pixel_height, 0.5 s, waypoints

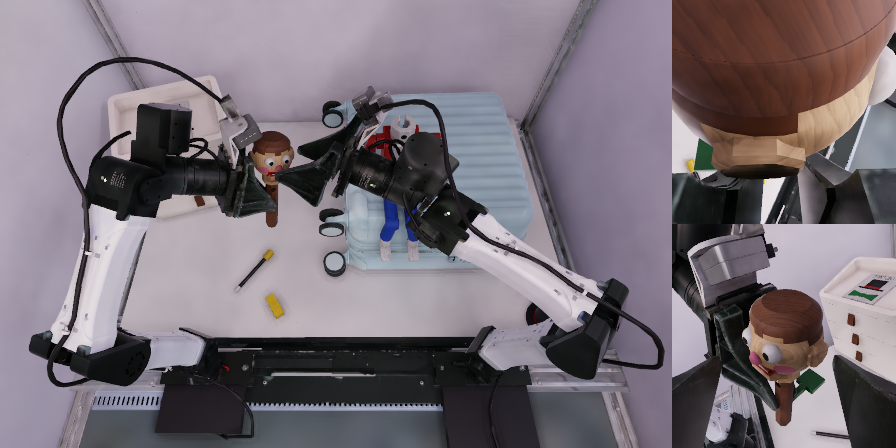R -80 493 418, -90 -20 39, 30 35 89, 84. L -140 576 404, 82 49 28, 45 -25 -86, 20. Camera 971, -3 85 52, 100 4 0

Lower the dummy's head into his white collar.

R280153478498501498501 L269199395500500500480
